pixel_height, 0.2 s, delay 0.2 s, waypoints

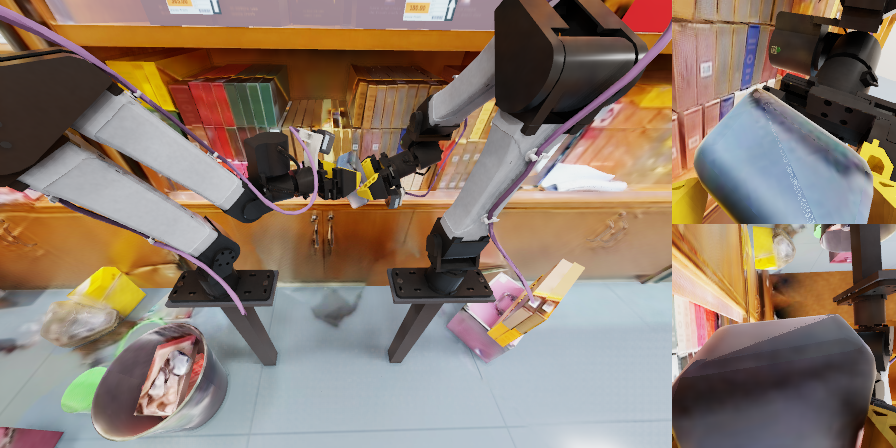R 61 299 459, -90 43 -12, 11 -5 -99, 63. L 27 262 452, 85 8 52, 52 -23 -82, 72. Camera 928, 1 69 73, 100 -1 0

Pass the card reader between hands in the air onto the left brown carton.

R360184629499500500459 L346172666501500499514
